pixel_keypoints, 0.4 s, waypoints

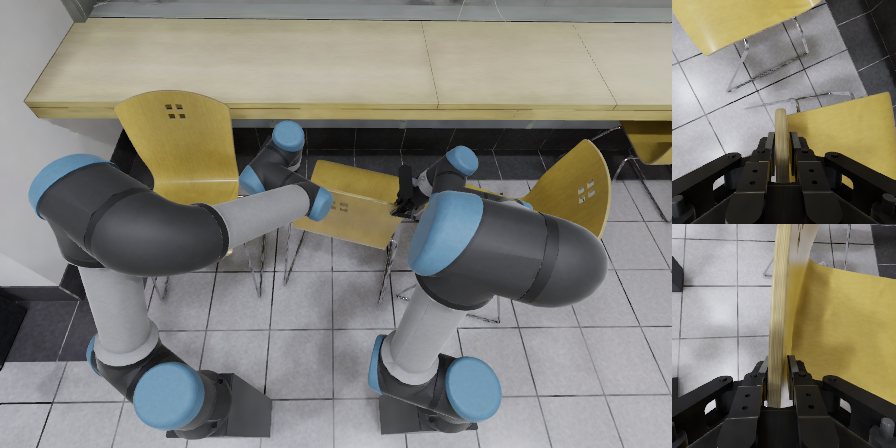R 183 -44 1093, -43 38 82, 3 -90 43, 13. L -162 -128 1120, -17 29 94, 42 -84 33, 12. Camera 988, 2 -52 -86

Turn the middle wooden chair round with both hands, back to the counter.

R585450499561481501560471497 L451410495451431495448439498
